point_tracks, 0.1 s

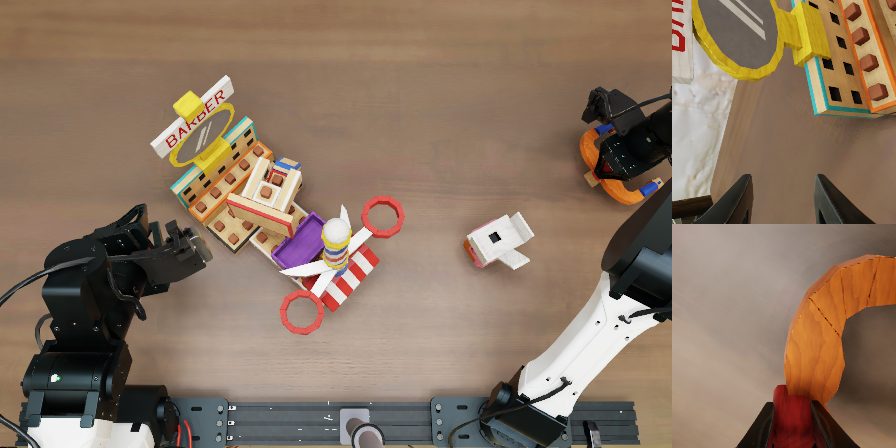R 422 -86 888, -15 30 94, 86 -43 27, 19. L -248 -5 741, 3 -66 75, 30 72 63, 31. Camera 896, 1 -29 -96
0: (659.3, 134.4, 0.775)
1: (597.4, 173.7, 0.883)
2: (615.5, 163.6, 0.893)
10: (116.0, 289.0, 0.651)
11: (155.2, 233.8, 0.757)
12: (134.9, 205.3, 0.724)

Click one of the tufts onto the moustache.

0: (649.5, 143.5, 0.786)
1: (589.0, 182.2, 0.891)
2: (597.6, 177.6, 0.899)
10: (109.9, 284.4, 0.643)
11: (147.8, 227.3, 0.747)
12: (125.3, 198.8, 0.714)
